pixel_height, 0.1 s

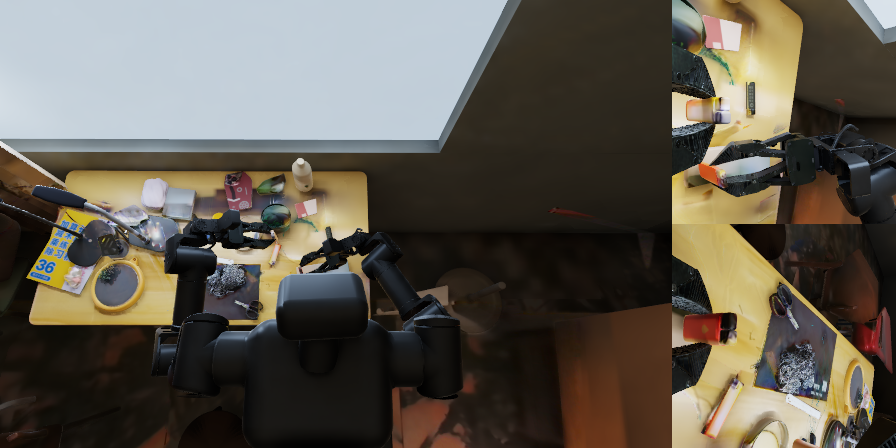R -101 1305 280, -80 53 -28, -33 0 94, 26. L -196 1179 366, 77 63 14, 18 -1 -98, 22. Camera 1380, 1 94 33, 100 -1 0

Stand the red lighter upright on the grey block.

R304271067500499498487 L272237201500500500487
